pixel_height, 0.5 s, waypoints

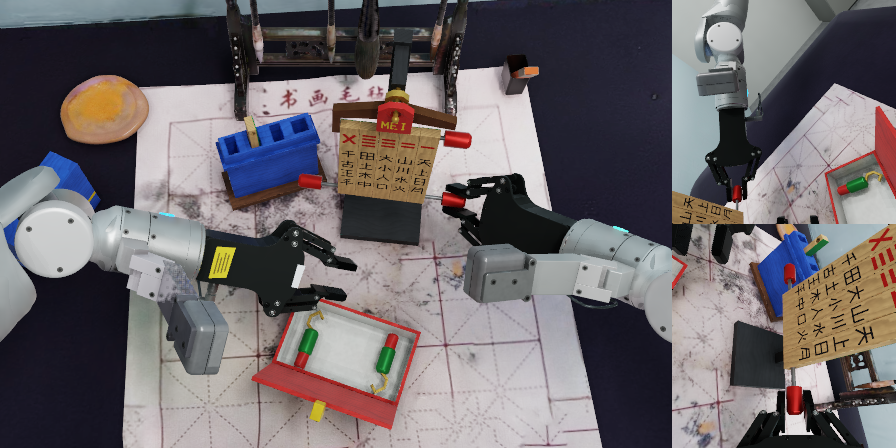R 125 710 349, -66 48 58, 10 -71 70, 15. L 1 695 258, 91 42 -2, -29 61 -74, 23. Camera 808, 0 91 41, 100 0 0

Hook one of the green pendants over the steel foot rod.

R457200099500500500485 L355310090541540537501
